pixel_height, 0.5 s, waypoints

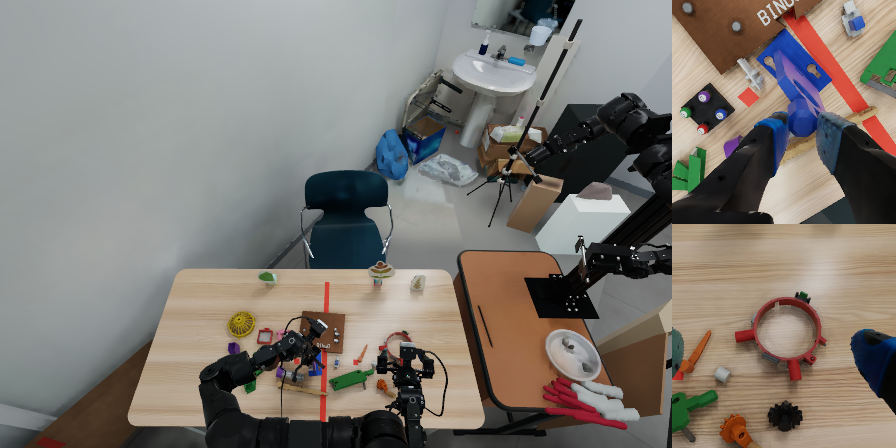R 202 1067 332, 8 57 82, 100 -4 -7, 92. L -93 1122 346, 16 97 20, 77 0 -64, 16. Camera 1273, -1 78 62, 100 1 0

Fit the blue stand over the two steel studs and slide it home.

R403352205500500500500 L310350173500500500484
